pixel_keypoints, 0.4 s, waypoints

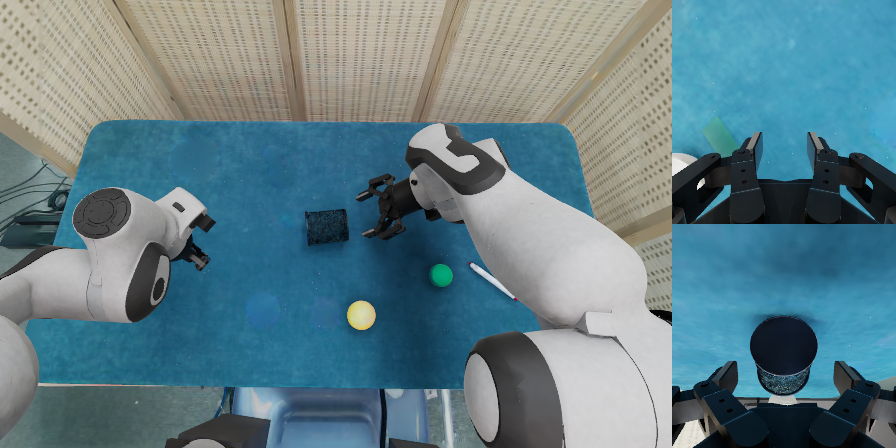R 64 -18 859, -74 33 59, 13 92 -36, 85. L -305 56 772, -4 22 98, 78 61 -11, 41. Camera 884, 0 -36 -93

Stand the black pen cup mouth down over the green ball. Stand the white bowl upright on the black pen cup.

R570459499524458499530518499 L267528527304559522281536516
